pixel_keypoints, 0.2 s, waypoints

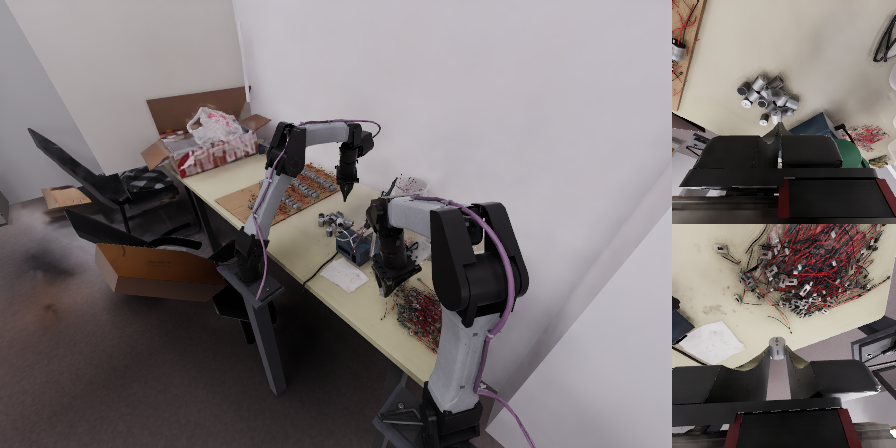R 130 168 726, 23 74 63, 36 54 -76, 23. L 32 -99 1039, -7 70 71, 100 5 4, 0. Camera 647, 0 -81 -59

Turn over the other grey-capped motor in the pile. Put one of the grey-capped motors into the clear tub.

R548548507552589495556598519 L512421500512461501504460500
